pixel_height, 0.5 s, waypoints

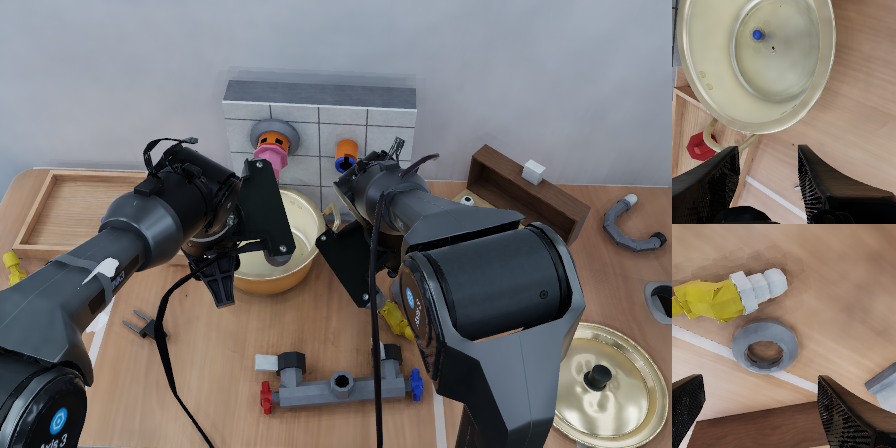R 101 647 459, 29 94 19, -49 -3 87, 77. L -151 577 442, -14 91 39, 30 41 -86, 41. Camera 702, 0 77 64, 100 0 0

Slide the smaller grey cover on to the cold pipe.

R412271054498499499501 L171299078469569540495
